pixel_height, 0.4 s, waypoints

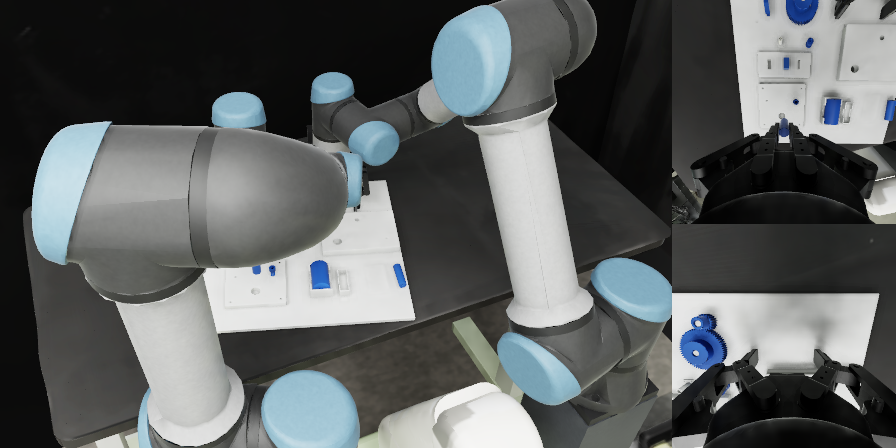R -8 962 1079, 0 100 0, 100 0 8, 85. L -142 861 853, 0 100 -1, 100 0 9, 15. Camera 974, 0 68 73, 100 0 0

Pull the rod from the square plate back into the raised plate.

R333208012500500500500 L256244128501501500485
